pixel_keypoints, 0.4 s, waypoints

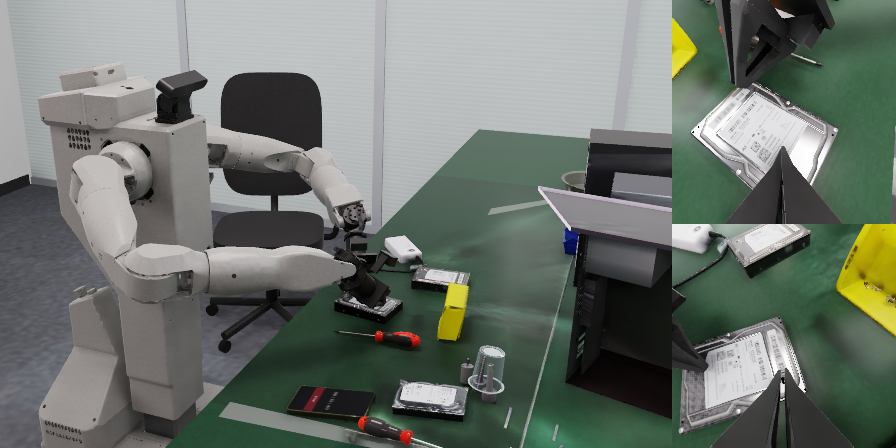R 113 195 1895, 47 46 75, 66 39 -65, 4. L 60 171 1982, 5 88 -48, -100 2 -5, 0. Base. Camera 884, 0 -94 -34

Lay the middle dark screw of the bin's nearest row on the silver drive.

R524588500543616499547620501 B500500500
